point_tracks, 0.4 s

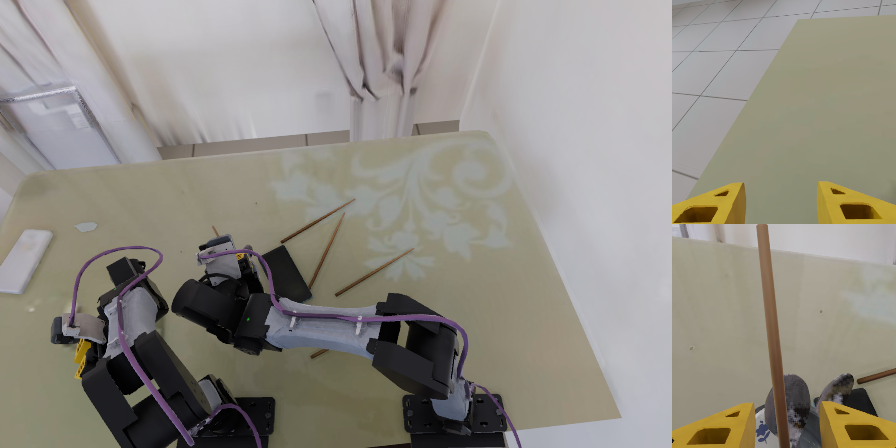R -209 73 809, -25 -53 81, 95 -29 10, 24. L -470 263 760, -77 64 6, -44 -59 67, 28. Camera 915, -2 -51 -86
0: (232.7, 302.9, 0.712)
1: (218.7, 264.4, 0.807)
2: (240.5, 257.6, 0.811)
10: (129.1, 325.6, 0.753)
11: (80.9, 355.9, 0.776)
12: (81.7, 377.2, 0.744)

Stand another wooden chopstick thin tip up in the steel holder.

0: (233.7, 303.8, 0.712)
1: (219.8, 265.4, 0.808)
2: (242.1, 258.4, 0.812)
10: (129.1, 325.6, 0.753)
11: (81.0, 355.7, 0.776)
12: (81.7, 377.3, 0.744)
